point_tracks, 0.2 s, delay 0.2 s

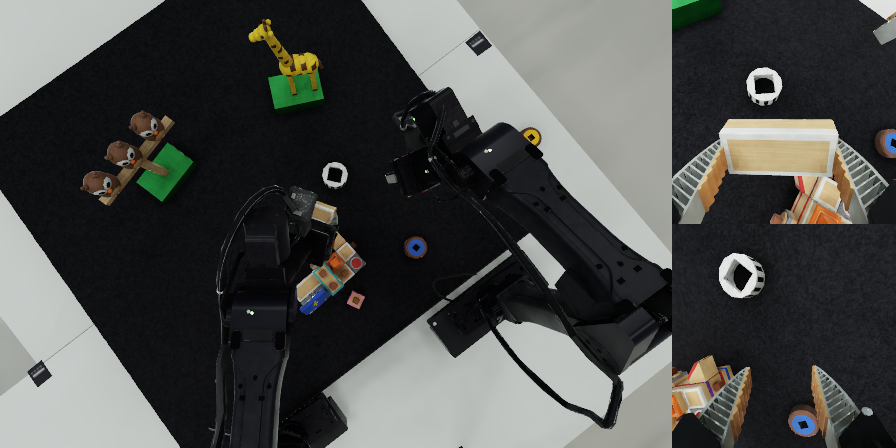R 123 -95 671, -34 0 94, 86 -41 31, 41. L -36 -15 640, 33 -52 79, 93 32 -18, 63. Camera 833, 0 -6 -100
0: (439.1, 164.5, 0.558)
1: (387.4, 180.2, 0.661)
2: (413.2, 168.6, 0.680)
10: (287.1, 254.8, 0.546)
11: (337.2, 222.9, 0.632)
12: (295.2, 208.6, 0.647)

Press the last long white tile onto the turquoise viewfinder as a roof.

0: (460.4, 165.5, 0.550)
1: (417.1, 178.9, 0.667)
2: (443.4, 162.3, 0.671)
10: (306.4, 266.7, 0.535)
11: (338.4, 251.0, 0.648)
12: (309.5, 234.6, 0.650)
